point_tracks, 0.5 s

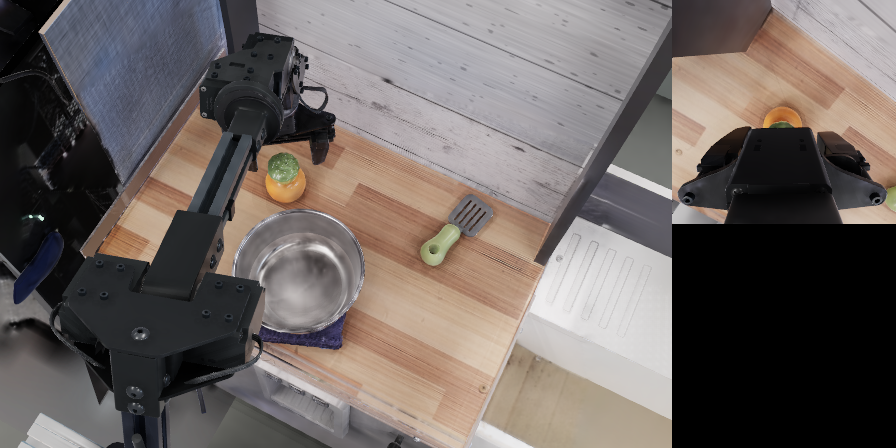R -50 -68 809, 0 37 93, 99 -11 5, 51. Camera 778, 0 -40 -92
0: (275.0, 86.3, 0.697)
1: (245.8, 156.2, 0.807)
2: (320.7, 147.9, 0.810)

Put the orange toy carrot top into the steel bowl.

0: (276.4, 101.7, 0.719)
1: (269.2, 166.9, 0.829)
2: (299.3, 163.5, 0.830)
